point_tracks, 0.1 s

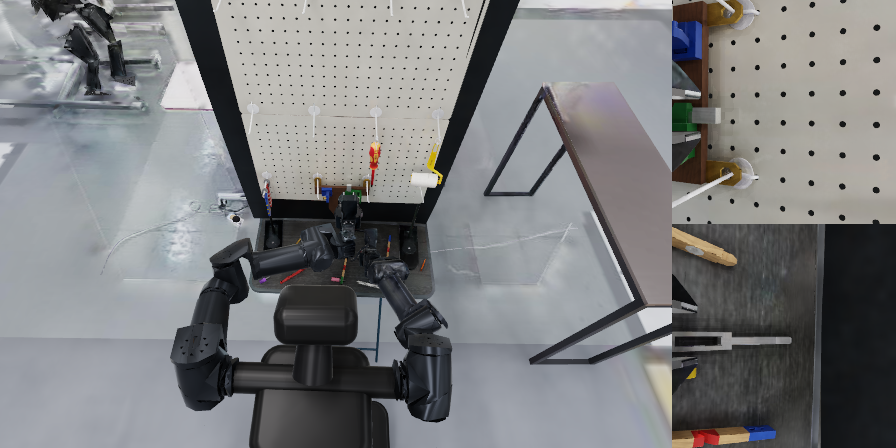R 129 124 1522, 0 -11 99, 100 1 0, 34. L 42 -88 1236, 4 -71 70, 100 3 -2, 25. Camera 1369, 1 -55 -83
0: (369.6, 260.0, 1.403)
1: (360.5, 253.9, 1.522)
2: (373.5, 253.9, 1.523)
10: (348.1, 223.2, 1.152)
11: (355.3, 198.1, 1.236)
12: (341.8, 197.7, 1.237)

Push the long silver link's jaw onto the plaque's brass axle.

0: (369.3, 259.5, 1.408)
1: (360.2, 253.5, 1.528)
2: (373.2, 253.5, 1.528)
10: (348.2, 223.2, 1.152)
11: (355.2, 198.1, 1.236)
12: (342.1, 197.7, 1.237)
